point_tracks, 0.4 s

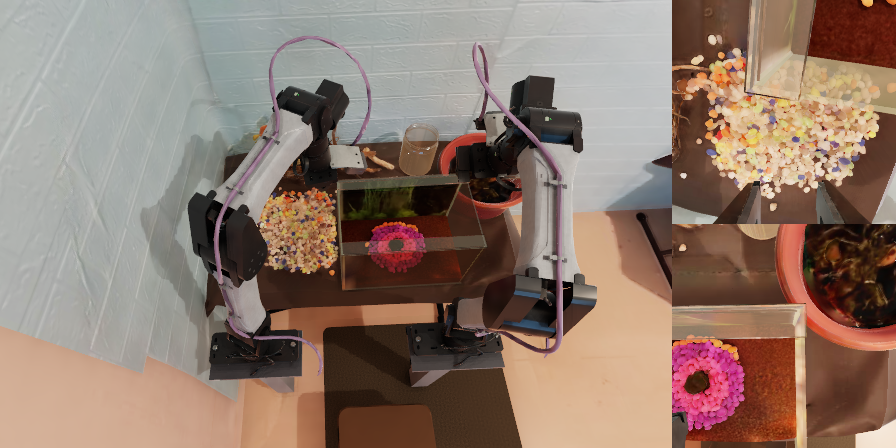R 298 -111 761, 0 7 100, 100 -6 1, 90. L -31 -95 828, 8 38 92, 19 90 -38, 23. Camera 917, -2 -50 -86
0: (509.8, 154.3, 0.641)
1: (455.5, 171.2, 0.760)
2: (508.9, 168.2, 0.761)
10: (315.1, 151.5, 0.718)
11: (323.9, 189.9, 0.820)
12: (320.4, 173.1, 0.837)

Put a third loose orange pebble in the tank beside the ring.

0: (509.8, 154.4, 0.641)
1: (455.5, 171.2, 0.760)
2: (508.9, 168.2, 0.761)
10: (266.9, 148.8, 0.782)
11: (285.2, 184.8, 0.883)
12: (282.6, 169.3, 0.901)
